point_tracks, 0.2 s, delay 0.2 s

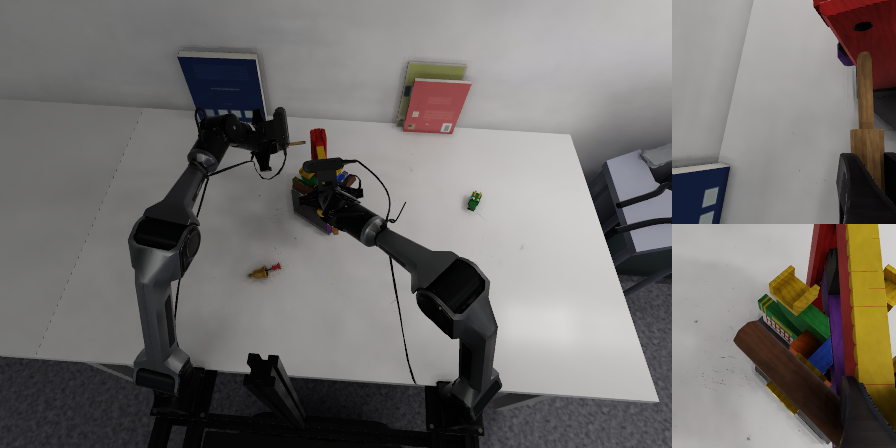R -21 -79 956, -13 -24 96, 99 -14 10, 18. L -145 -199 995, 39 -5 92, 13 99 0, 15. Camera 948, 2 -51 -86
0: (333.6, 199.9, 0.841)
1: (319.5, 192.0, 0.954)
2: (335.1, 190.0, 0.958)
10: (250.1, 137.4, 0.885)
11: (279.1, 151.6, 0.995)
12: (277.3, 137.7, 0.995)

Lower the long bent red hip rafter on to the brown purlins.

0: (333.6, 200.0, 0.841)
1: (323.1, 191.6, 0.955)
2: (331.4, 190.5, 0.957)
10: (250.7, 136.5, 0.880)
11: (279.7, 147.6, 0.990)
12: (278.6, 139.7, 0.990)
